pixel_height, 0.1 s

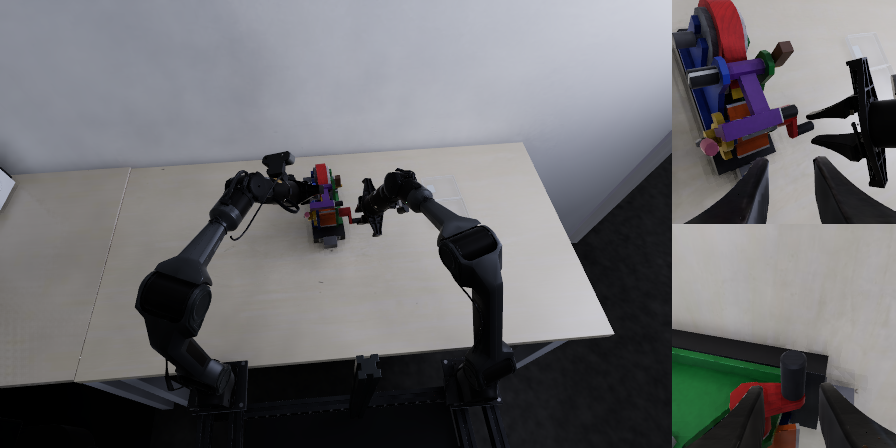R 65 908 609, -38 90 20, 15 27 -95, 29. L -75 758 573, 49 73 48, 87 -45 -21, 26. Camera 1005, -1 84 54, 100 1 0

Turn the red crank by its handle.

R378217130499501499501 L309195247500500500499
